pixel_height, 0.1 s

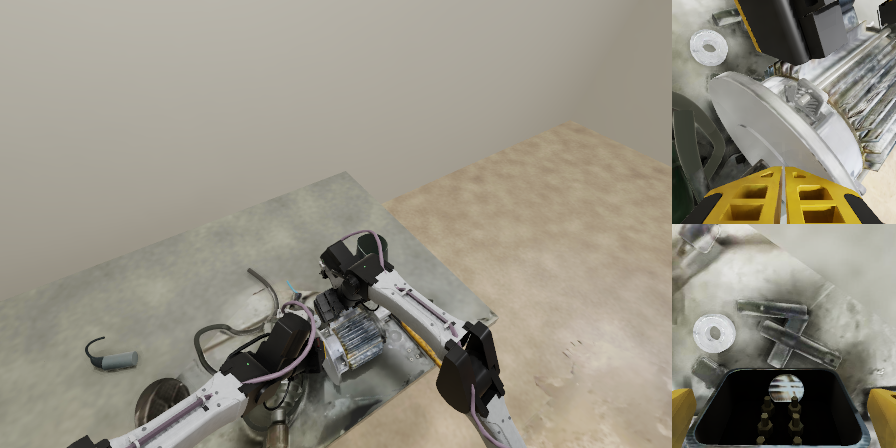R 26 779 456, -18 94 28, 86 1 51, 93. L -31 749 320, 44 73 52, 89 -45 -12, 0. Camera 874, 1 72 69, 100 -2 0

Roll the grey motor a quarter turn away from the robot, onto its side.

R339300112503499501501 L313351133
